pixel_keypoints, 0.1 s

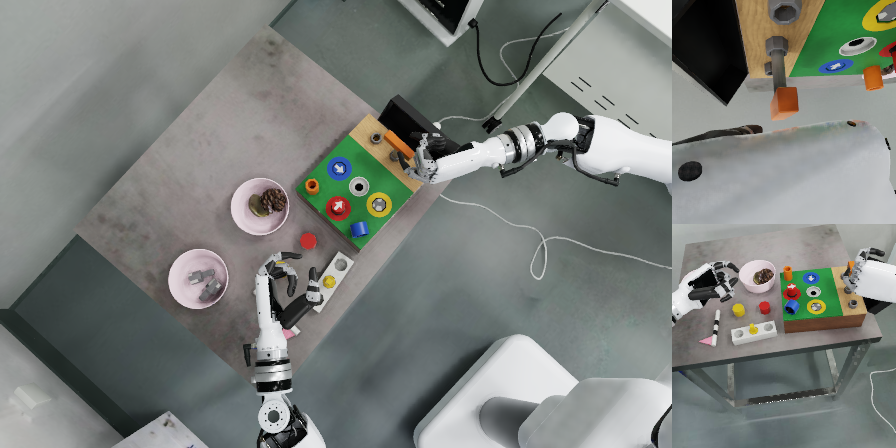R 129 -144 878, -74 -37 56, -57 79 -22, 36, tips -39 122 190, -44 175 208, -50 121 152, -70 125 143, -91 131 136. L -51 67 809, 65 -74 -15, -71 -67 23, 23, tips 22 99 201, 22 159 213, 33 118 159, 55 122 155, 77 127 151. Camera 1001, 0 -16 -99

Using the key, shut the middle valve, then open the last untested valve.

R619413524572365523554403522t500501500i500499500 L426635500460544501480574499t500501500i500499500
